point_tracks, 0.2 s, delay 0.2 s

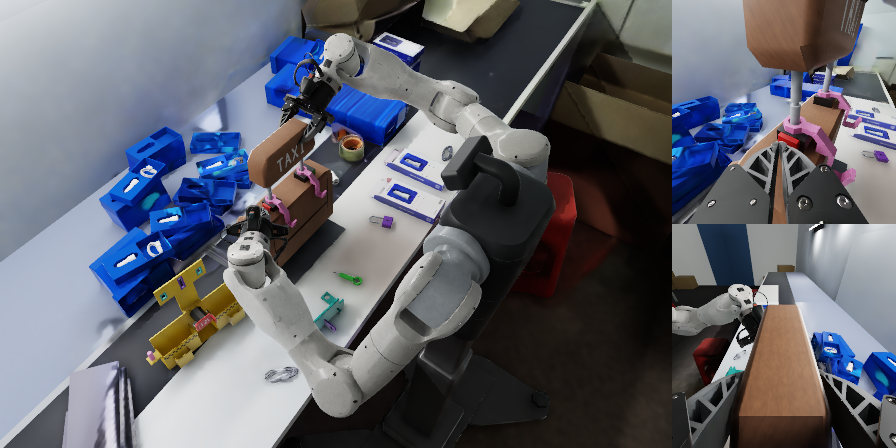R -111 -214 1273, -53 84 -12, -81 -45 38, 60. L -189 -29 1300, 2 -50 86, 100 2 -1, 0. Camera 1227, 0 -64 -77
0: (316.9, 99.4, 1.287)
1: (304.0, 144.6, 1.257)
2: (279.2, 132.3, 1.288)
10: (254.4, 237.2, 1.196)
11: (265.8, 212.5, 1.300)
12: (257.9, 212.4, 1.300)

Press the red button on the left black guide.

0: (317.3, 93.9, 1.275)
1: (297.7, 136.1, 1.252)
2: (285.3, 130.1, 1.267)
10: (253.1, 238.1, 1.195)
11: (264.2, 213.3, 1.298)
12: (256.4, 213.2, 1.298)
